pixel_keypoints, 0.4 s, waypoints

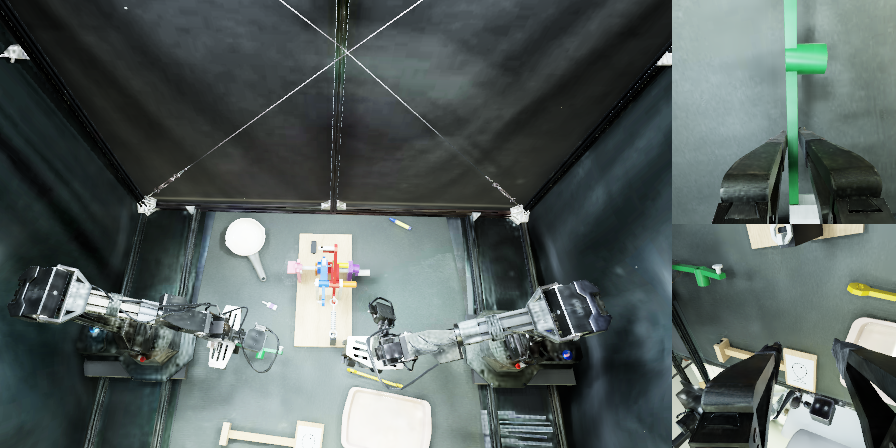R 37 330 1047, -49 36 79, 86 34 37, 37. L -258 321 1161, 20 46 86, -17 88 -43, 8. Camera 1249, 2 -43 -90

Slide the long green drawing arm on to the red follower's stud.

R544696500504700499526709502 L385663497404685498406674496
